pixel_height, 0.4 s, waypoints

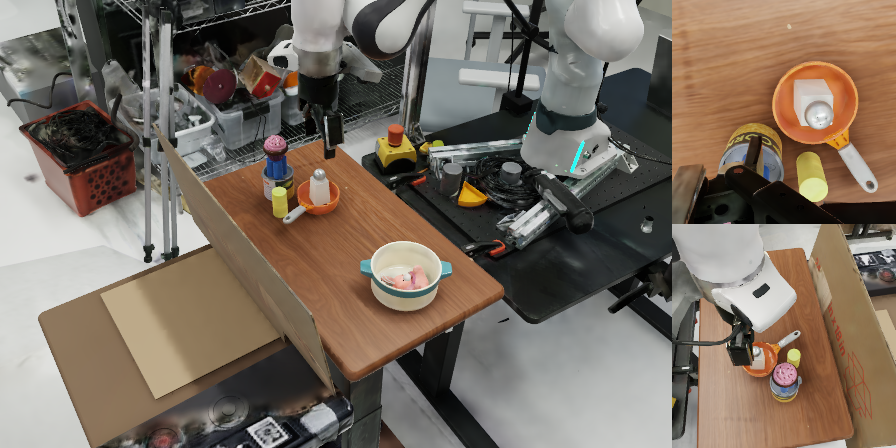R -27 712 1047, 1 100 -1, 42 -1 -91, 89. Camera 854, 0 66 75, 100 -1 0

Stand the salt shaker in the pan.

done
